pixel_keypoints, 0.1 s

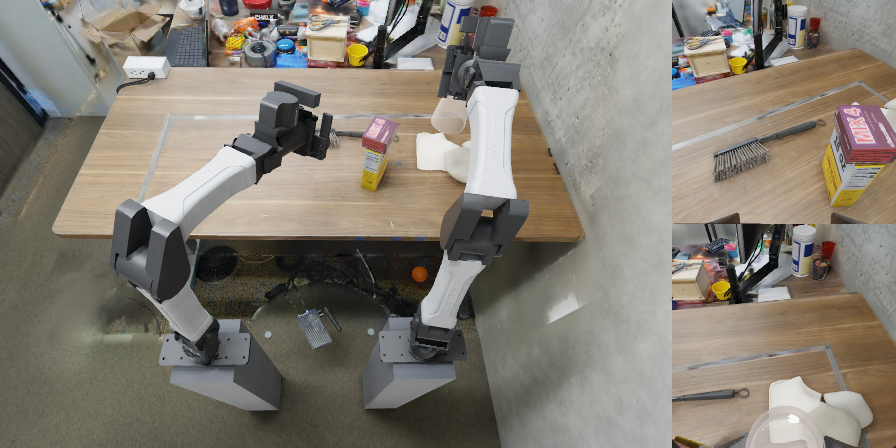R 281 -299 818, 12 -43 89, 99 13 -7, 59. L -54 -202 856, 42 -47 78, 89 38 -25, 74. Camera 861, 1 -52 -85

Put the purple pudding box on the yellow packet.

R610311487588300485605301491 L420397467470382460440359462
